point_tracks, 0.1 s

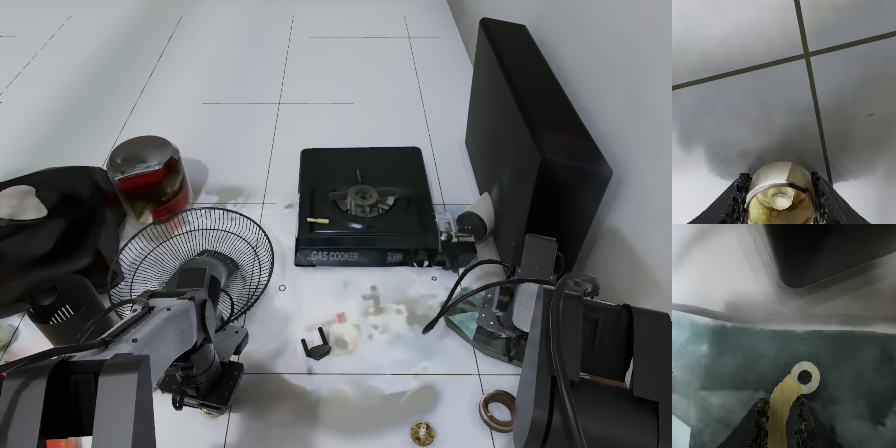R 291 161 837, 21 25 94, 92 28 -28, 16. L -186 273 755, 1 69 73, 97 18 -17, 31. Camera 745, 0 -70 -72
0: (518.4, 313.6, 0.724)
1: (497.9, 315.9, 0.842)
2: (519.7, 323.2, 0.832)
10: (197.1, 365.7, 0.667)
11: (229.3, 407.8, 0.750)
12: (198.0, 399.7, 0.759)

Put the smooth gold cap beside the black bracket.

0: (519.5, 309.0, 0.715)
1: (501.0, 312.8, 0.832)
2: (518.0, 318.5, 0.825)
10: (195.1, 360.7, 0.656)
11: (225.6, 403.0, 0.739)
12: (198.9, 396.1, 0.747)
